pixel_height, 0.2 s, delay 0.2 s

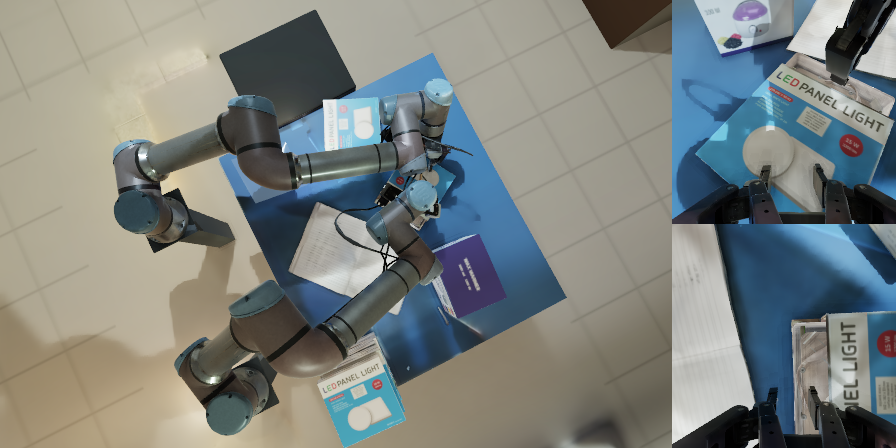R 202 1374 160, -5 100 -5, 58 7 81, 34. L 280 1371 315, 2 88 -47, -100 1 -3, 45. Camera 1420, 0 100 10, 100 0 0

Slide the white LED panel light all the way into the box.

R399217057512542500501 L422167049500500500499
